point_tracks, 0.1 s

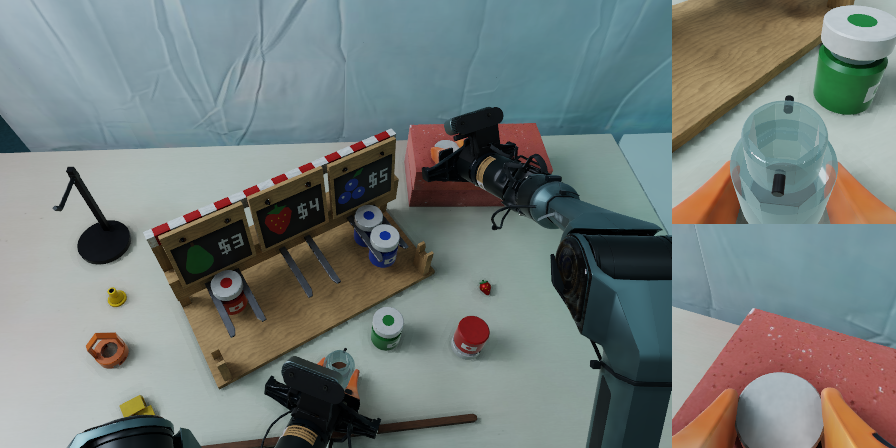R 197 -131 880, -31 -38 87, 93 -29 20, 45. L 4 220 744, 34 -41 85, 93 29 -23, 46. Camera 746, 0 -60 -80
0: (487.2, 169.5, 0.775)
1: (431.4, 154.6, 0.873)
2: (464.5, 144.9, 0.887)
10: (307.4, 433.9, 0.642)
11: (359.3, 380.3, 0.736)
12: (318.1, 364.3, 0.751)

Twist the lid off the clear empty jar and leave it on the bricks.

0: (487.2, 169.6, 0.776)
1: (426.7, 156.1, 0.871)
2: (469.0, 143.7, 0.889)
10: (307.7, 434.1, 0.642)
11: (366.0, 382.9, 0.734)
12: (311.9, 362.0, 0.753)
